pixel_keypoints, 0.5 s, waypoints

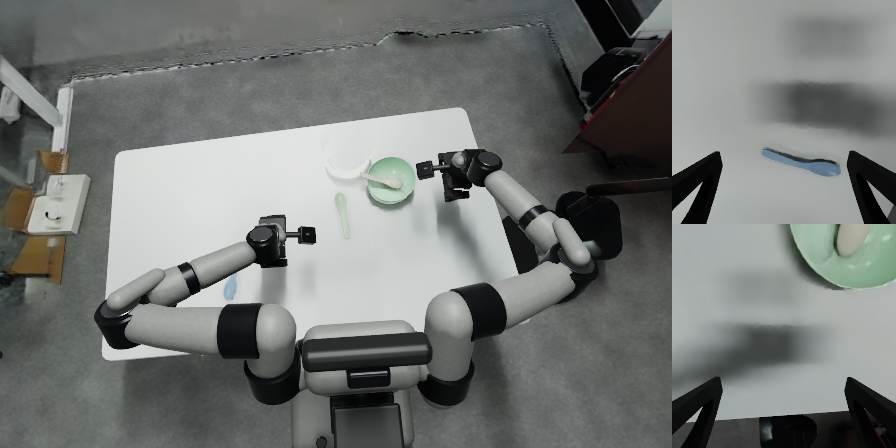R 311 -110 1179, -8 36 93, -6 -93 35, 89. L -161 63 1123, -2 32 95, 7 95 -31, 89. Camera 1232, -1 -35 -94

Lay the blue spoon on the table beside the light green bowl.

R642426504631484503625428505
